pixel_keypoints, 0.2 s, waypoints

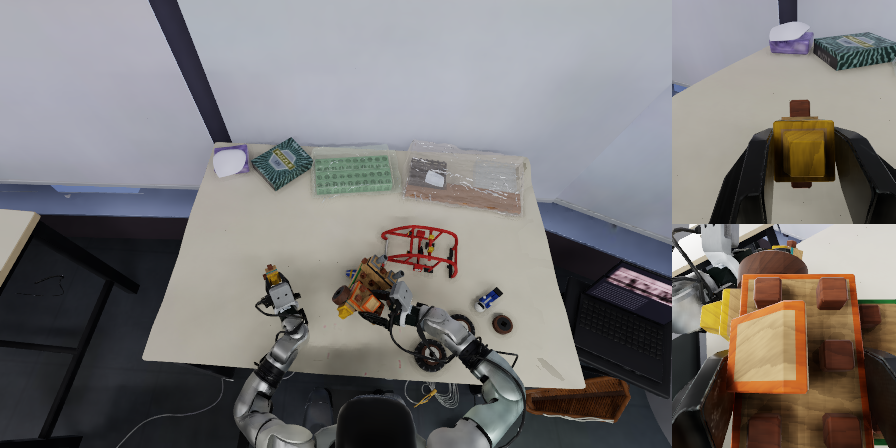R 78 200 880, -91 -18 37, 40 -59 70, 63. L -168 146 947, -42 -72 55, 91 -36 22, 31. Camera 1021, 0 -48 -88

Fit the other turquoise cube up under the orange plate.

R572637495520621499532596493 L453648509450579482436584482
